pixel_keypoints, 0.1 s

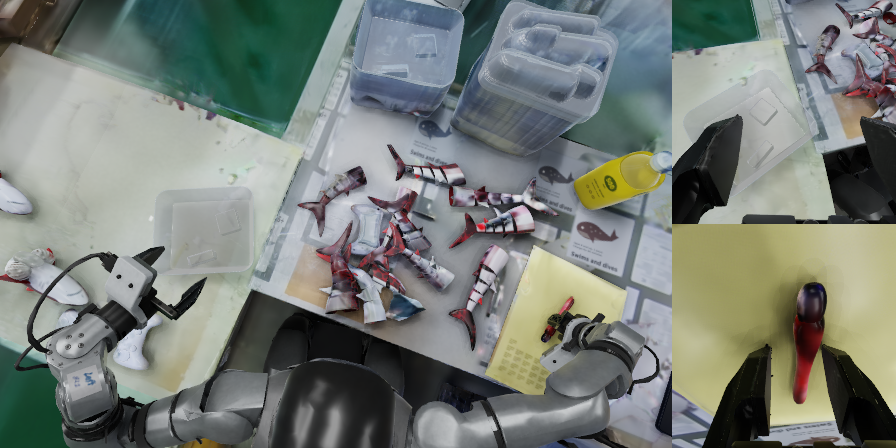R 457 208 824, 9 7 99, -77 -63 11, 34. L -241 67 622, 46 -54 70, 83 54 -13, 80. Camera 858, 2 -20 -98

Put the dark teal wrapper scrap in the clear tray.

R764675448743670455717639456 L279646500370591500320538500
